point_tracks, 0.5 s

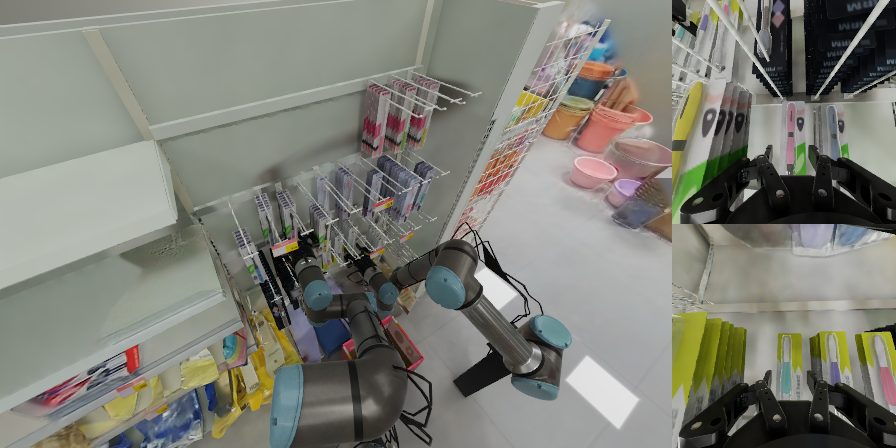R 72 112 1264, -45 -54 71, -89 34 -31, 60. L -154 32 978, -35 -57 74, -93 27 -24, 61. Camera 1690, 0 -67 -74
0: (364.7, 264.3, 1.179)
1: (358.6, 244.8, 1.277)
2: (343.7, 251.0, 1.252)
10: (302.2, 254.4, 0.889)
11: (282.7, 236.0, 0.969)
12: (304.3, 229.8, 0.988)

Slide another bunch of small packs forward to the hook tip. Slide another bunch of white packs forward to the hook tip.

0: (364.0, 263.4, 1.183)
1: (354.4, 245.6, 1.275)
2: (347.0, 248.7, 1.262)
10: (301.3, 253.0, 0.893)
11: (287.4, 233.3, 0.978)
12: (298.3, 230.2, 0.987)
